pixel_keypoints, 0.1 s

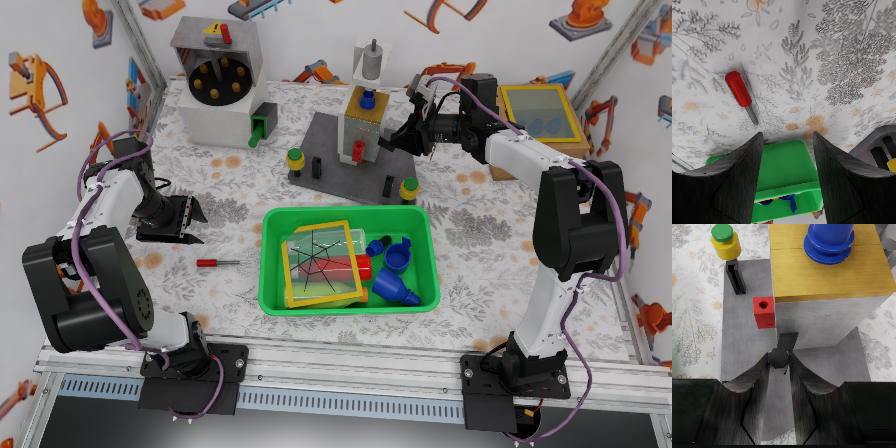R 129 -187 895, -87 -15 47, 38 -81 44, 17. L -291 15 860, 7 34 94, 7 -94 33, 44. Camera 850, 1 -47 -88

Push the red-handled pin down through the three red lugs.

R610377502554379506557368499 L336496494366513493361559480
